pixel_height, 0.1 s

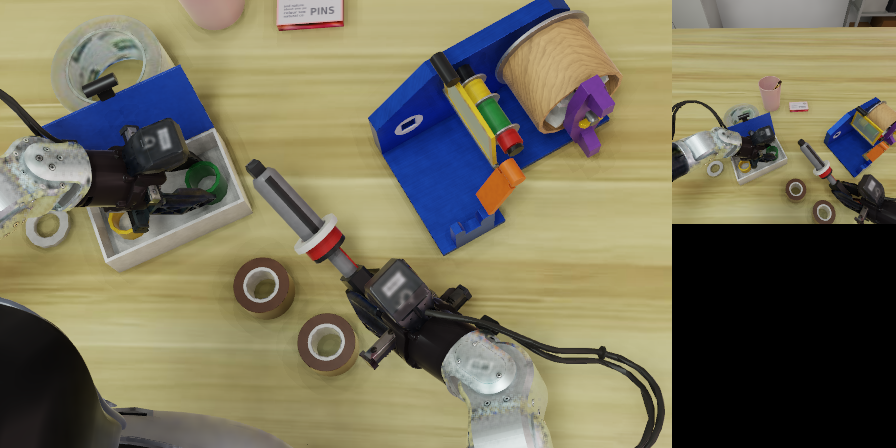R -94 820 207, -65 48 59, -70 -6 -71, 20. L -255 844 323, 59 77 24, -37 0 93, 34. Camera 877, -14 94 31, 99 14 0

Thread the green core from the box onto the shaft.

R365288057500500500480 L195179037500500500497
